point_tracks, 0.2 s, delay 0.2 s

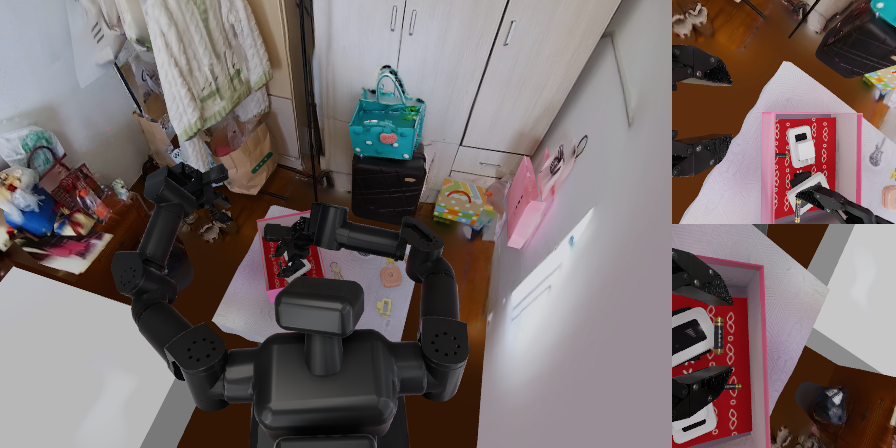R -188 137 1340, -52 53 67, -17 -84 52, 43. L -358 -35 1363, 41 40 82, 22 83 -52, 25. Camera 1304, 1 -54 -84
0: (295.2, 248.0, 1.259)
1: (279.7, 274.4, 1.323)
2: (277.8, 257.4, 1.356)
10: (204.9, 197.1, 1.264)
11: (229.6, 219.0, 1.351)
12: (228.4, 208.0, 1.374)

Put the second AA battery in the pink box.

0: (290.7, 254.4, 1.290)
1: (275.2, 274.8, 1.363)
2: (274.5, 269.5, 1.374)
10: (204.9, 197.1, 1.264)
11: (229.6, 219.1, 1.351)
12: (228.4, 207.9, 1.375)
